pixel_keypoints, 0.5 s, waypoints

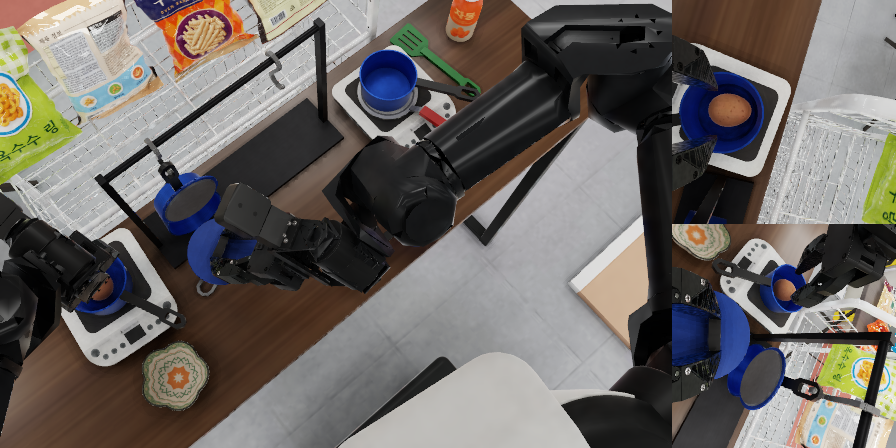R -156 33 891, -66 0 75, 34 -89 30, 32. L -352 80 939, -21 17 96, 56 -78 26, 47. Camera 1040, 0 -32 -95

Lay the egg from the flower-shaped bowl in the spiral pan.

R438540500384545505389525495 L249638440275597445242646450
